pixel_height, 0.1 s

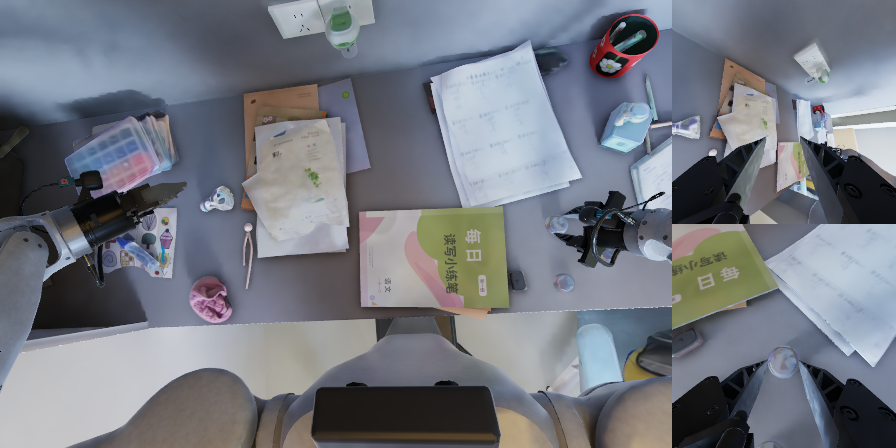R 292 855 104, -45 87 22, 45 1 89, 37. L -384 596 145, 66 57 48, 65 -76 1, 42. Camera 876, -19 97 13, 98 19 0

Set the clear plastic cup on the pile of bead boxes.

R565224034500500500498 L181192280500500500499
